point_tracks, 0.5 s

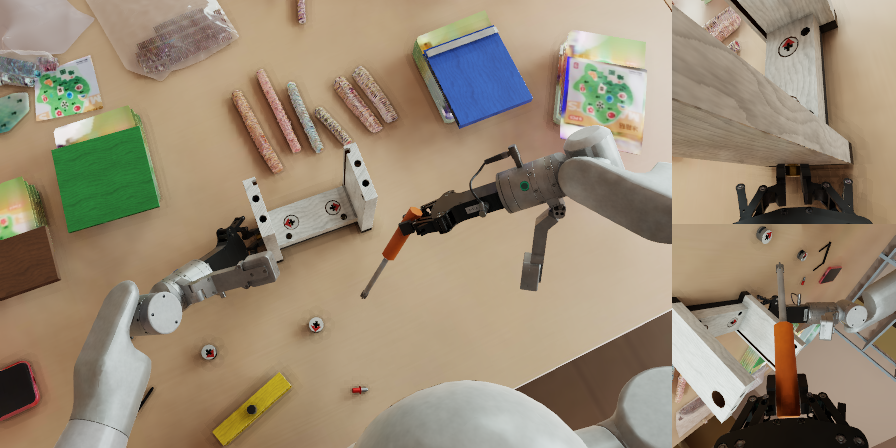R 109 -2 943, -84 28 46, -31 44 -84, 20. L -139 25 1131, 50 -41 76, 36 90 25, 14. Camera 1126, 0 -28 -96
0: (492.6, 197.2, 0.887)
1: (415.5, 216.7, 0.959)
2: (409.4, 228.9, 0.926)
10: (208.9, 271.2, 1.040)
11: (258.3, 247.4, 1.135)
12: (250.7, 229.8, 1.127)

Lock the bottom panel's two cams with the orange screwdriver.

0: (432.6, 157.3, 0.888)
1: (366.0, 190.4, 0.962)
2: (366.6, 201.5, 0.950)
10: (208.8, 271.1, 1.040)
11: (257.7, 246.2, 1.135)
12: (251.1, 231.0, 1.128)
